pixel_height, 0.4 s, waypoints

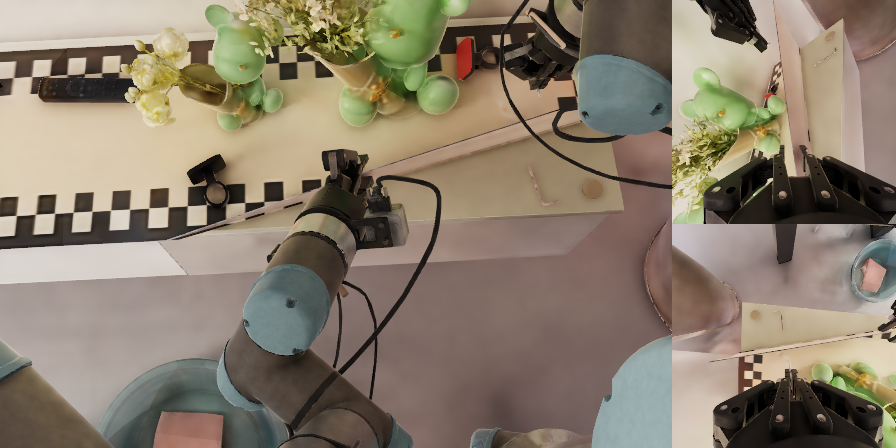R 237 746 444, -3 99 14, -99 -1 -14, 5. L 16 817 349, 25 63 74, 21 71 -67, 26. Camera 890, -2 95 32, 100 2 0

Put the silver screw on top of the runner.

R520084023494521498495 L361172073500500500499
